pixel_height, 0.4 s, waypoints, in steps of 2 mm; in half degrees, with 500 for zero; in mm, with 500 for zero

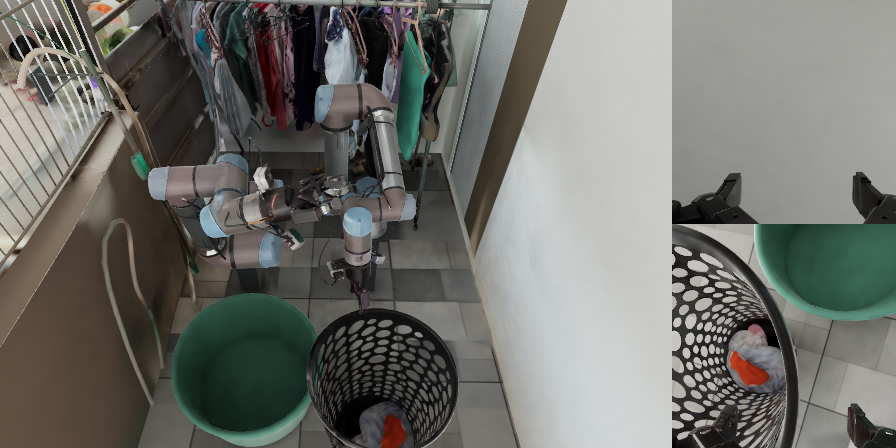R 70 1096 760, 4 98 -20, -24 20 95, 88. L 16 576 676, 95 -32 -3, -9 -17 -98, 88. Camera 1696, 0 71 71, 100 0 0

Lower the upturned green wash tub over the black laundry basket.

R359303300500500500500 L344195555503500501500
